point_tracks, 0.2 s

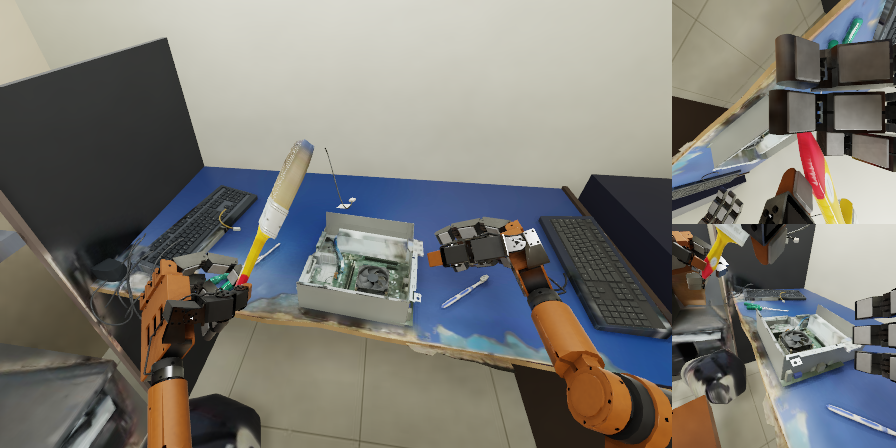R 203 72 607, -93 27 27, -36 -41 -84, 107, tips -130 -33 146, -217 -156 117, -193 -187 114, -165 -213 102. L -171 129 604, 82 19 54, -55 3 83, 0, tips -139 69 118, -142 112 116, -63 78 83, -42 104 75. Base. Camera 679, -1 -78 -62
0: (510.8, 246.0, 0.575)
1: (445.5, 271.3, 0.661)
2: (440.1, 250.3, 0.554)
3: (-0.130, -0.033, 0.146)
4: (-0.217, -0.156, 0.117)
5: (-0.193, -0.187, 0.114)
6: (-0.165, -0.213, 0.102)
10: (176.1, 286.7, 0.540)
11: (243.8, 291.3, 0.613)
12: (247.1, 292.9, 0.596)
13: (-0.139, 0.069, 0.118)
14: (-0.142, 0.112, 0.116)
15: (-0.063, 0.078, 0.083)
16: (-0.042, 0.104, 0.075)
base: (0.000, 0.000, 0.000)

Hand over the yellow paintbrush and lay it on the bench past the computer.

0: (502.6, 250.2, 0.575)
1: (430.6, 265.8, 0.649)
2: (438.1, 243.5, 0.535)
4: (-0.216, -0.156, 0.117)
5: (-0.192, -0.187, 0.115)
10: (189.6, 298.8, 0.526)
11: (261.3, 297.9, 0.585)
12: (263.7, 300.0, 0.567)
15: (-0.063, 0.079, 0.084)
